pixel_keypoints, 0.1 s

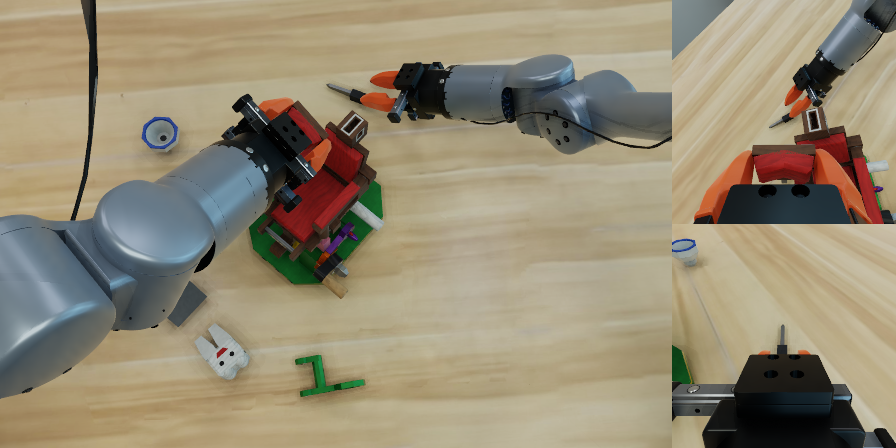R 50 -182 810, -73 -17 66, 44 -85 27, 26. L -30 -91 558, 37 -46 81, 66 74 12, 43. Camera 756, 0 -30 -95

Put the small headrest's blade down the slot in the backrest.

R611304500529321500544282500 L412418497496374491459316499
